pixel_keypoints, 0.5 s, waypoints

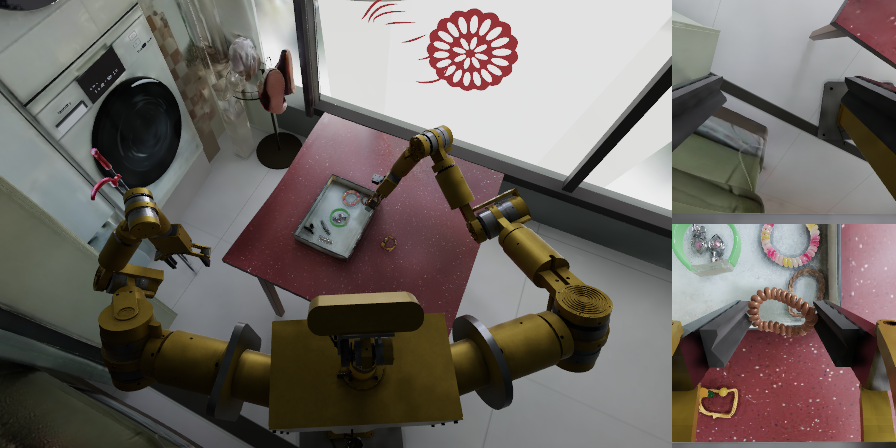R 130 -79 1364, -25 34 91, 51 -76 42, 54. L -455 132 1224, 2 51 86, 100 -6 1, 91. Camera 1217, -1 -49 -87

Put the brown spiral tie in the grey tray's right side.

R540450500523481501530460498 L344537500
